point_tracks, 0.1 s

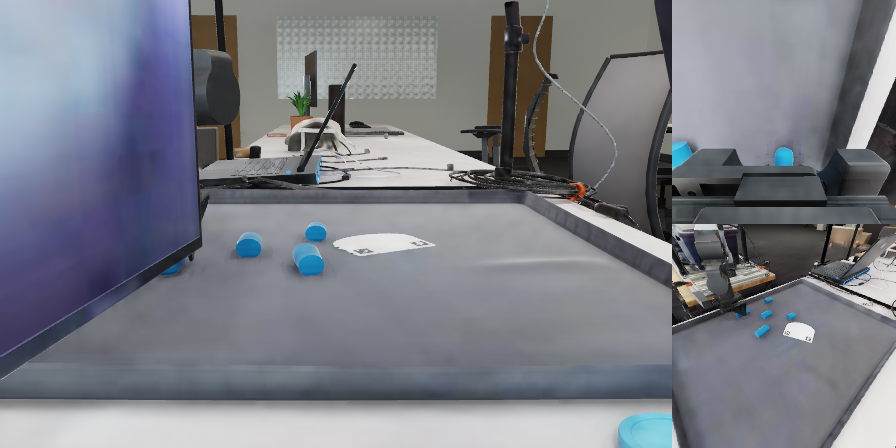R -188 31 725, 3 98 18, -100 4 -4, 45. Camera 193, 0 -98 -19
0: (161.6, 144.5, 0.702)
1: (198.6, 249.8, 0.726)
2: (141.1, 252.0, 0.723)

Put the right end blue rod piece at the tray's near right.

0: (160.2, 136.0, 0.701)
1: (197.9, 241.6, 0.724)
2: (140.6, 244.2, 0.721)
